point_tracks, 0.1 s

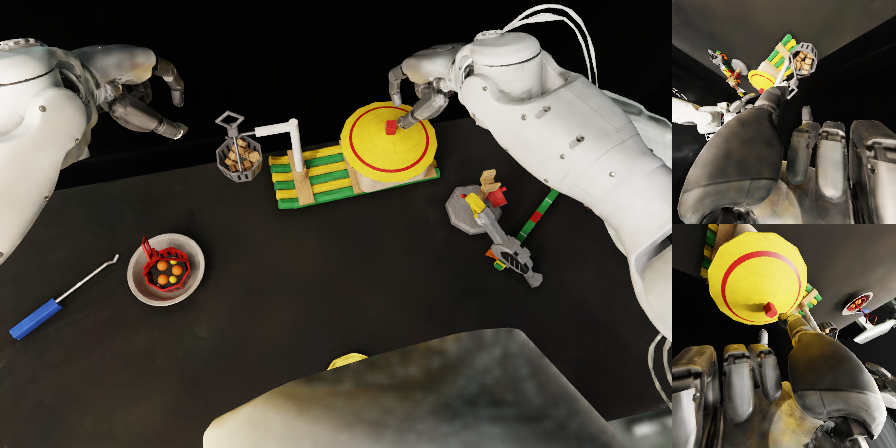R 107 -186 776, -25 40 88, 8 91 -40, 27, tips -54 -72 200, -50 -107 199, -28 -75 100, -8 -78 94, 10 -86 82. L -216 -147 634, 29 32 90, -22 -89 39, 35, tips -49 74 196, -47 118 196, -26 77 97, -6 80 93, 13 86 84. Camera 788, 0 -42 -91
0: (431.8, 60.4, 0.671)
1: (398.7, 100.2, 0.786)
2: (402.4, 123.6, 0.767)
3: (-0.054, -0.072, 0.200)
4: (-0.050, -0.107, 0.199)
5: (-0.028, -0.075, 0.100)
6: (-0.008, -0.078, 0.094)
7: (0.010, -0.086, 0.082)
10: (112.9, 58.8, 0.526)
11: (175.1, 99.1, 0.645)
12: (178.8, 132.0, 0.624)
13: (-0.049, 0.074, 0.196)
14: (-0.047, 0.118, 0.196)
15: (-0.026, 0.077, 0.097)
16: (-0.006, 0.080, 0.093)
17: (0.013, 0.086, 0.084)

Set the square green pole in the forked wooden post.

0: (450.5, 59.4, 0.662)
1: (416.6, 95.1, 0.780)
2: (423.2, 121.3, 0.764)
4: (-0.050, -0.106, 0.199)
10: (112.7, 58.4, 0.526)
11: (174.9, 98.2, 0.646)
12: (178.7, 132.5, 0.623)
